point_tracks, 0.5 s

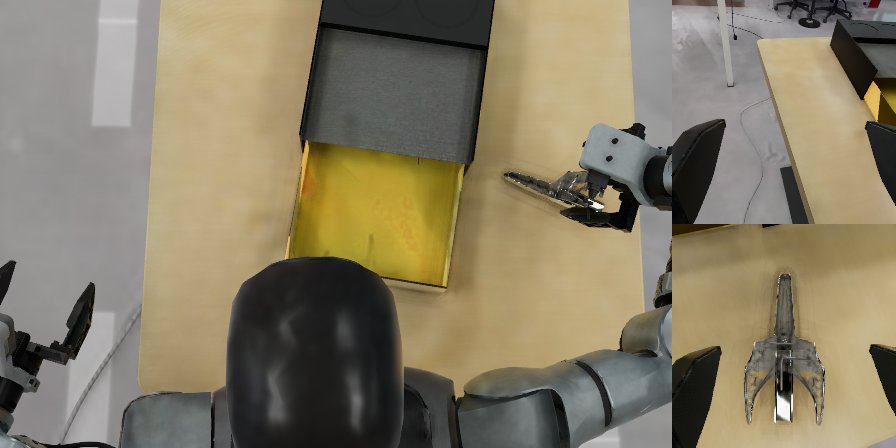R 288 -53 982, -54 -4 84, 37 -91 19, 82. L -290 59 845, 29 -85 44, 96 26 -13, 82. Camera 1027, 0 -20 -98
0: (670.2, 178.2, 0.881)
1: (567.2, 218.1, 0.972)
2: (594.4, 140.1, 0.991)
10: (-7.1, 393.6, 0.792)
11: (95.6, 296.1, 0.838)
12: (3.8, 268.7, 0.851)

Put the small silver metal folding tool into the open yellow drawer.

0: (661.7, 184.2, 0.894)
1: (561.1, 223.1, 0.986)
2: (588.5, 146.5, 1.006)
